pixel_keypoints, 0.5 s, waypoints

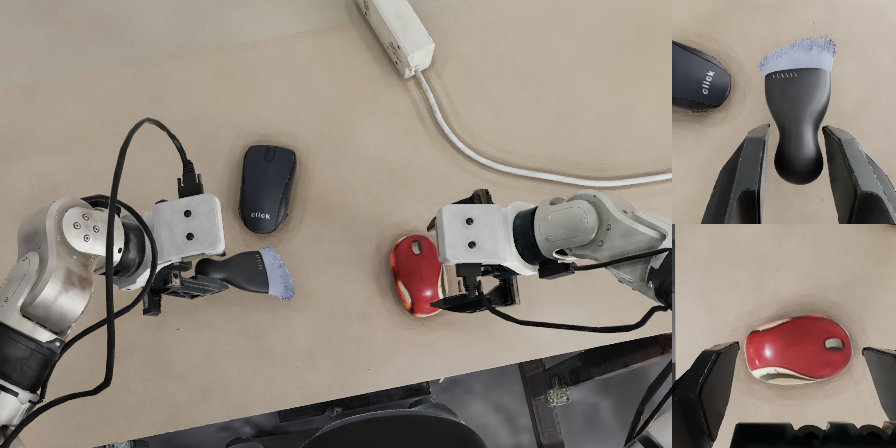R 99 39 887, -64 24 73, -8 -97 25, 70. L -111 42 867, 60 18 78, 13 94 -31, 28. Camera 934, 0 -25 -97

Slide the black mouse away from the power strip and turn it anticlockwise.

R584542477480545498547440492 L157664507279678505276646493
